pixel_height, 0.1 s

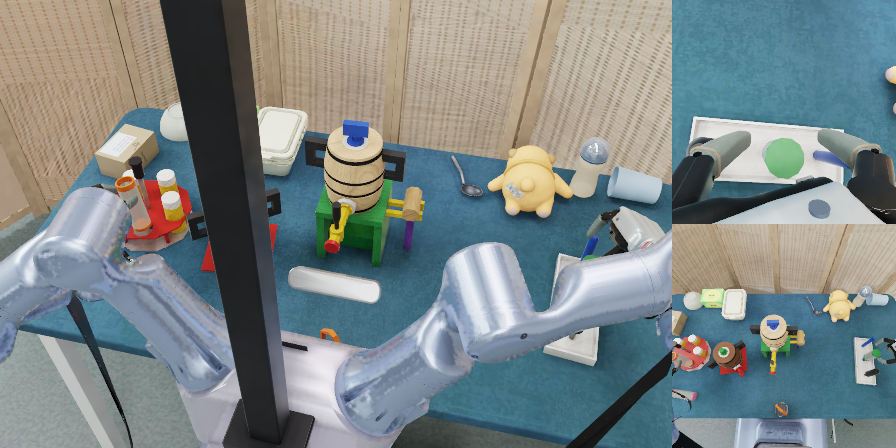R 450 872 775, -48 84 26, 25 -15 96, 49, tips 3 65 133, 5 135 140, -7 87 84, -25 86 81, -44 91 80. L -414 913 951, 65 27 71, -76 16 63, 37, tips 0 65 136, 1 125 145, 11 83 87, 29 84 82, 48 90 80. Camera 1050, 0 72 69, 100 0 0

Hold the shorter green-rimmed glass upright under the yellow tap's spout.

R598253167496506506507t500501500i500499500 L128195138500500500484t500500500i500499500
